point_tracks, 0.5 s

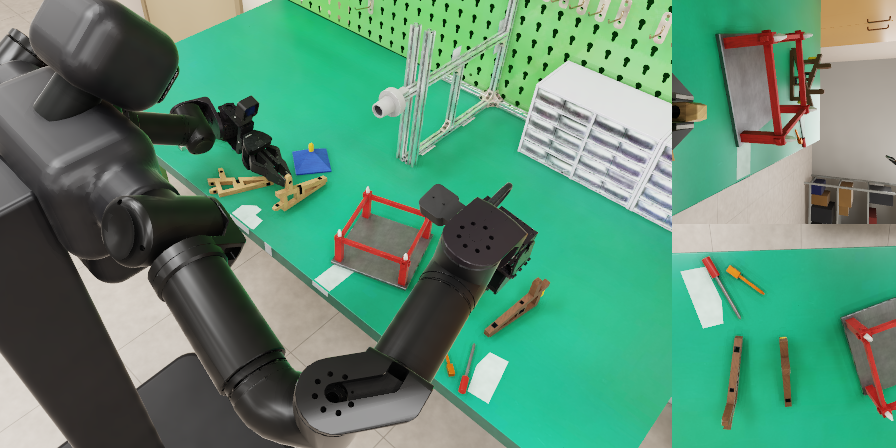R 255 99 1002, 14 41 90, 70 -68 20, 108. L -126 -111 1452, 69 67 -29, -70 50 -50, 14. Camera 1057, 1 -69 -72
0: (494.0, 257.1, 0.893)
1: (461.8, 309.5, 0.989)
2: (511.2, 256.0, 1.014)
10: (252.8, 147.6, 1.487)
11: (279.2, 181.8, 1.443)
12: (289.6, 175.3, 1.460)

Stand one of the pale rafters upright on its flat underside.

0: (493.9, 257.2, 0.893)
1: (461.7, 309.6, 0.989)
2: (511.2, 256.2, 1.014)
10: (253.1, 149.8, 1.491)
11: (281.5, 182.6, 1.451)
12: (287.6, 178.8, 1.461)
